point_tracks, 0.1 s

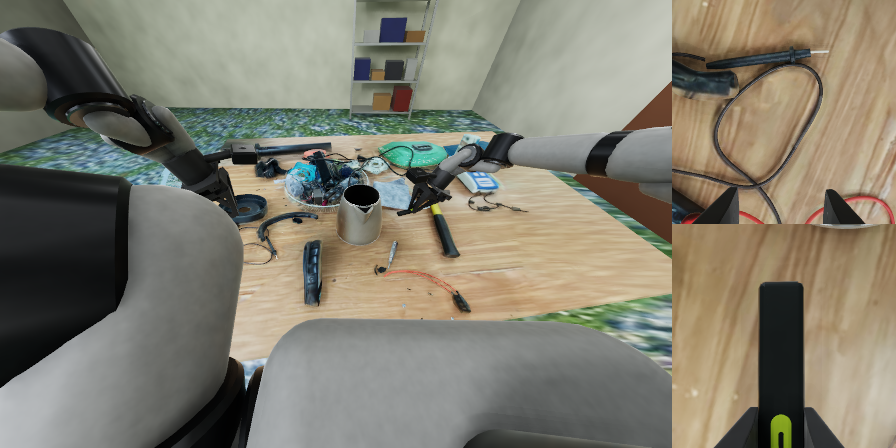R 240 -48 583, -47 72 51, -33 -68 66, 15. L -225 -34 407, 24 60 76, 41 65 -64, 30. Base. Camera 449, -1 -70 -71
0: (442.9, 175.5, 0.522)
1: (417.0, 212.1, 0.571)
2: (410.2, 205.0, 0.595)
10: (185.0, 160.7, 0.316)
11: (232.6, 215.5, 0.391)
12: (231.5, 201.8, 0.423)
base: (0.000, 0.000, 0.000)

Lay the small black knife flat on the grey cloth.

0: (445.8, 170.4, 0.529)
1: (415.0, 202.2, 0.595)
2: (412.9, 198.2, 0.609)
10: (185.0, 160.8, 0.316)
11: (232.6, 215.6, 0.391)
12: (231.5, 201.9, 0.423)
